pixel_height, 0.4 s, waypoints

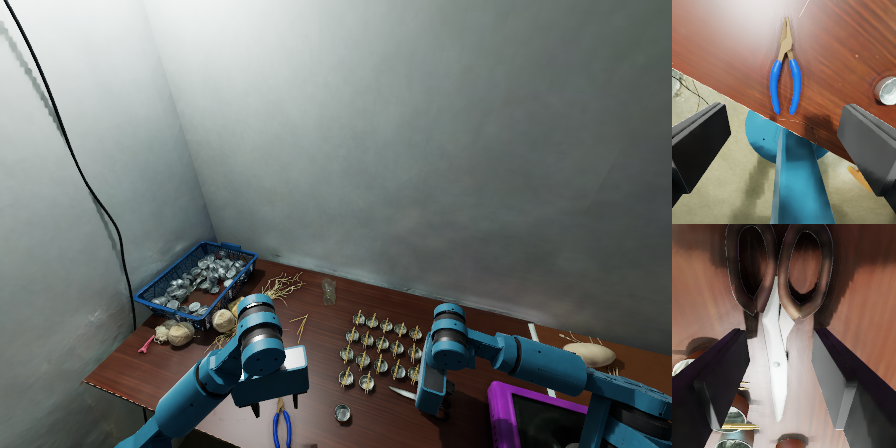R 217 750 358, 0 100 0, -35 0 -94, 40. L -126 660 299, -1 100 -1, 97 1 22, 72. Base. Camera 776, 0 56 83, 100 0 0

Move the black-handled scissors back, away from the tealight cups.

R423397020500500500499 L276405116500500500501
